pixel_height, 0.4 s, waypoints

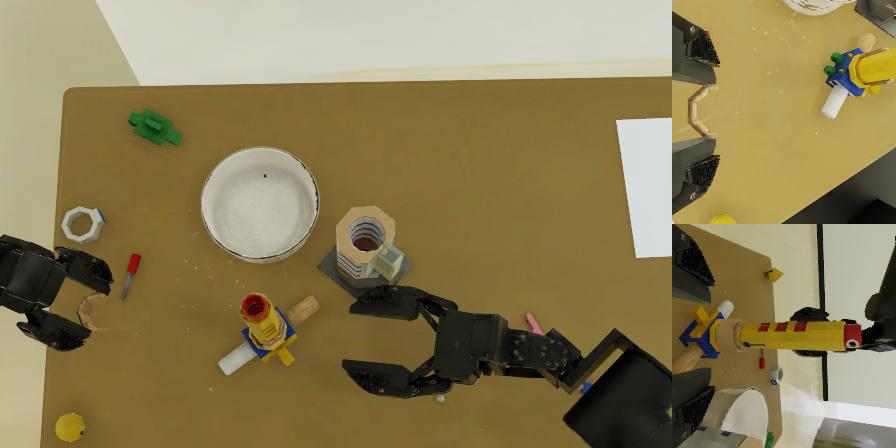R 17 1039 145, -95 26 14, 14 -1 99, 58. L -314 1074 183, 47 87 -18, -36 0 -93, 47. Camera 1156, 0 96 27, 100 0 0

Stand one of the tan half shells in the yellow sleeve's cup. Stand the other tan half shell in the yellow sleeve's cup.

R350336117500500500501 L217321095501476500456
